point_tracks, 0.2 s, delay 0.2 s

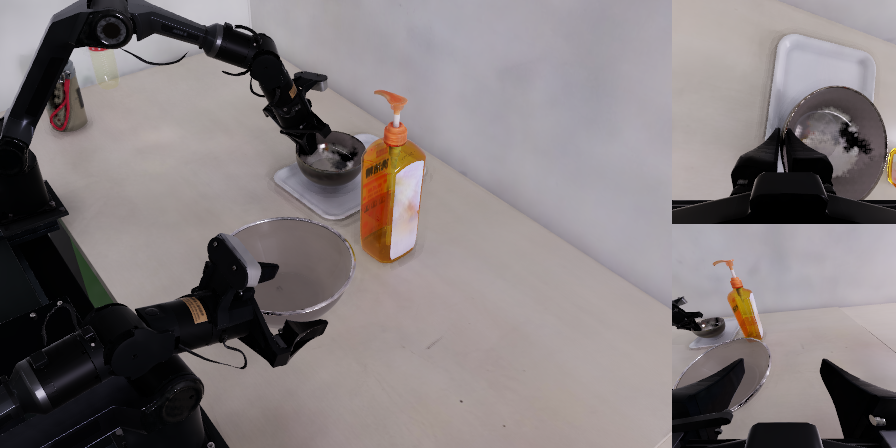R -55 93 833, 75 -12 66, 58 60 -55, 102. L -53 -155 1314, 34 60 72, 72 33 -61, 9. Camera 763, 1 -78 -63
0: (207.1, 319.4, 0.754)
1: (265.7, 267.5, 0.866)
2: (319.2, 333.1, 0.799)
10: (284.9, 99.6, 1.227)
11: (314.2, 146.7, 1.305)
12: (303.8, 142.9, 1.323)

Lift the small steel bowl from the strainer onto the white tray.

10: (288.0, 104.1, 1.229)
11: (317.8, 148.7, 1.310)
12: (310.6, 146.3, 1.322)
